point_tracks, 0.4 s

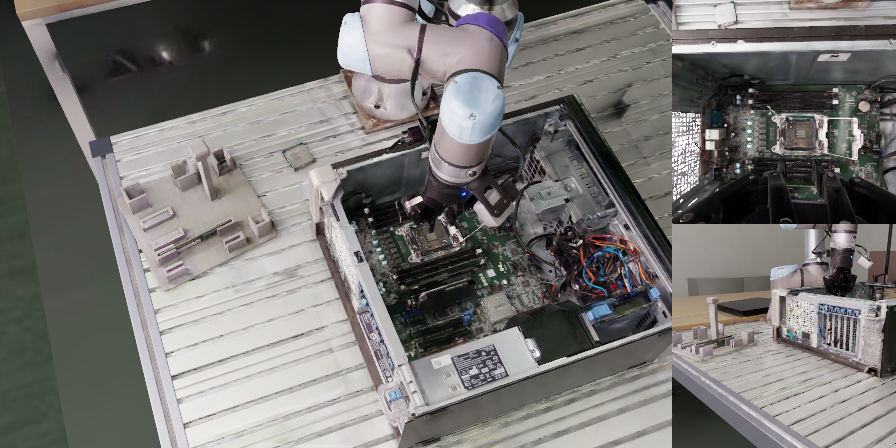R 162 -5 1224, -1 47 88, 95 -28 16, 29. Camera 1184, 0 -51 -86
0: (451.1, 181.1, 1.119)
1: (425.6, 225.4, 1.221)
2: (454.6, 216.7, 1.228)

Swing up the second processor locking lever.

0: (440.8, 200.2, 1.141)
1: (426.7, 242.4, 1.242)
2: (438.4, 238.8, 1.246)
